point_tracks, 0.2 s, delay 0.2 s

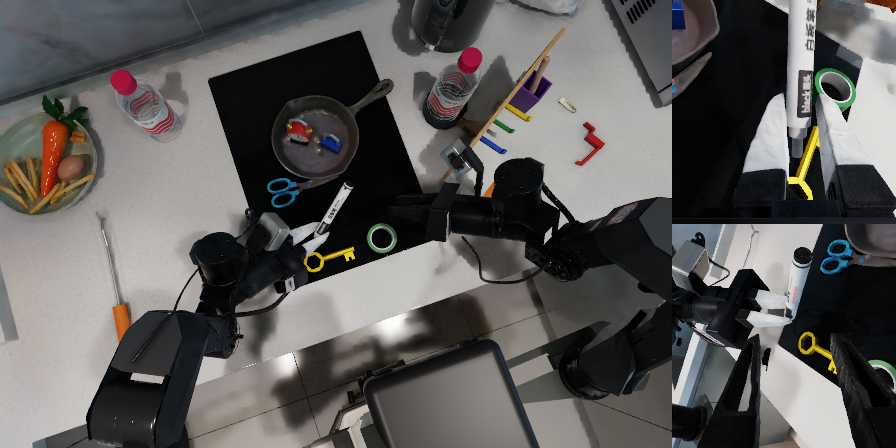R 98 -24 751, -91 -12 39, 41 -39 83, 35. L -30 12 820, 76 -48 43, 64 64 -42, 13. Camera 906, 0 -16 -99
0: (483.0, 216.7, 0.704)
1: (395.3, 214.6, 0.728)
2: (406.2, 201.3, 0.774)
10: (257.2, 269.3, 0.769)
11: (324.3, 238.0, 0.814)
12: (311.8, 225.0, 0.827)

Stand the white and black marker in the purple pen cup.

0: (460.3, 216.5, 0.718)
1: (374.7, 215.1, 0.739)
2: (385.9, 202.5, 0.786)
10: (256.1, 267.9, 0.765)
11: (321.1, 232.9, 0.811)
12: (313.4, 224.9, 0.819)
